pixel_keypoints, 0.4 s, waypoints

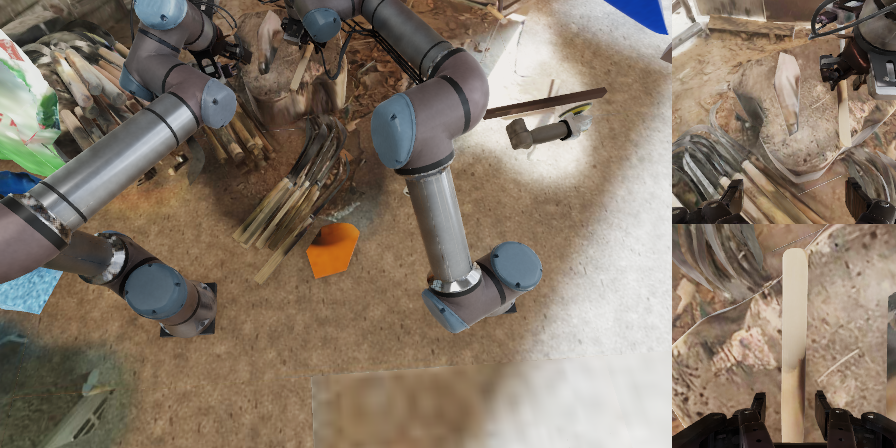R -79 -524 1170, 5 14 99, -95 -31 9, 46. L -261 -408 965, 12 -13 98, 95 29 -8, 87. Camera 1077, -1 -40 -92

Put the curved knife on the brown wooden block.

R468172431487221437461211438 L372227500415259500373242500
